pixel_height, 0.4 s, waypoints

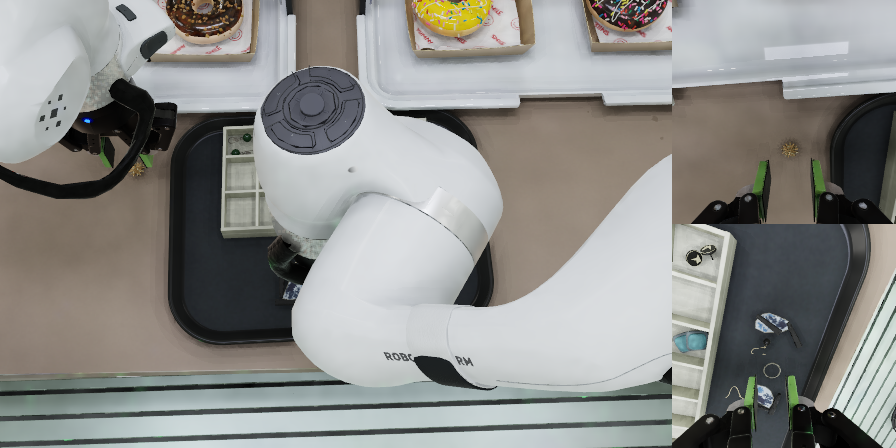R -12 821 266, 0 100 0, 31 0 -95, 28. L -231 824 405, 0 100 -1, 100 0 0, 36. Camera 866, -1 93 37, 100 1 0

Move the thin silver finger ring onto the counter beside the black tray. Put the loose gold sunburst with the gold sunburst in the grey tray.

R328284017500505500501 L135165013500500500500
